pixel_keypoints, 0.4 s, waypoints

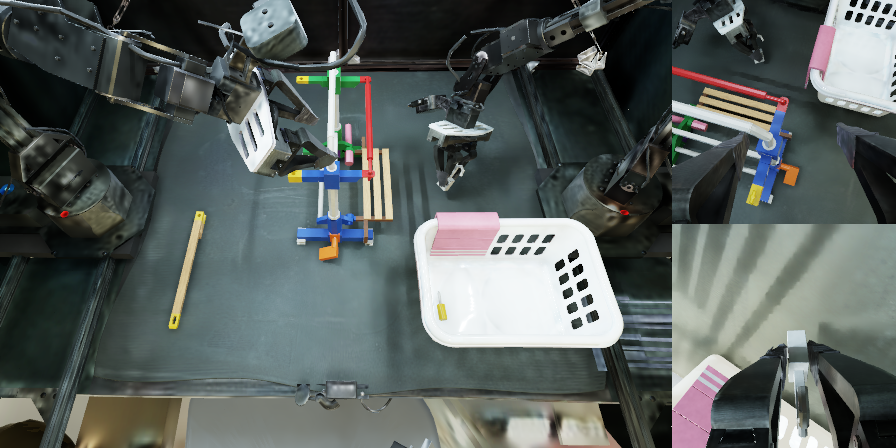R 212 -82 774, -21 83 52, 78 -18 60, 11. L -20 -104 482, 75 10 66, 33 80 -49, 59. Camera 674, -2 -50 -87

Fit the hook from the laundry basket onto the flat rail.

R630344512601433515607431506 L391329500495409498473336503
